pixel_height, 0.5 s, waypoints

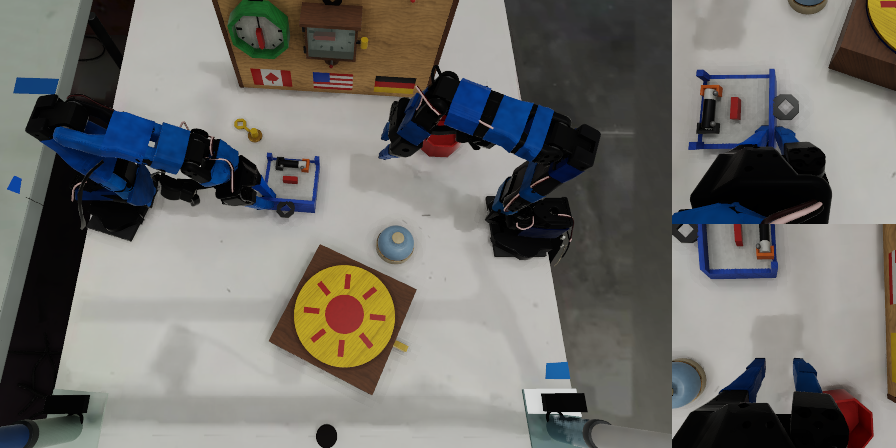R 77 521 338, -31 94 14, 13 -10 99, 22. L -108 586 261, 49 87 -3, -9 2 -100, 6. Camera 623, 0 93 37, 100 0 0

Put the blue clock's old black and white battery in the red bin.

R386142102500500501499 L282203054500500500494
